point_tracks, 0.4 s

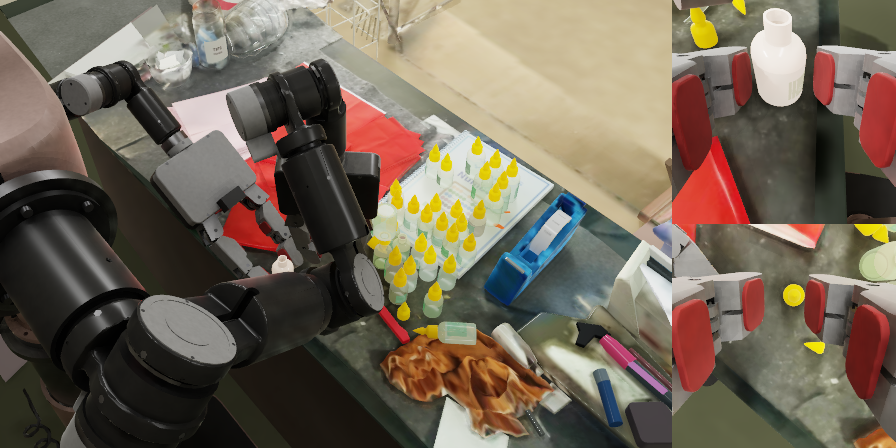R -9 50 1183, 1 51 86, 100 8 -6, 36. L -94 86 1198, 62 78 8, -65 57 -50, 52. Camera 986, 0 -65 -76
0: (329.4, 216.5, 1.080)
1: (314.2, 252.7, 1.185)
2: (347.7, 255.3, 1.181)
10: (236.3, 219.6, 1.188)
11: (265.9, 288.0, 1.180)
12: (295.4, 262.3, 1.216)

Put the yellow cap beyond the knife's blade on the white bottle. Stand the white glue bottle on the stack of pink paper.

0: (333.4, 233.2, 1.111)
1: (318.8, 267.4, 1.216)
2: (350.9, 270.1, 1.212)
10: (236.3, 219.6, 1.188)
11: (266.0, 287.9, 1.180)
12: (295.3, 262.4, 1.216)
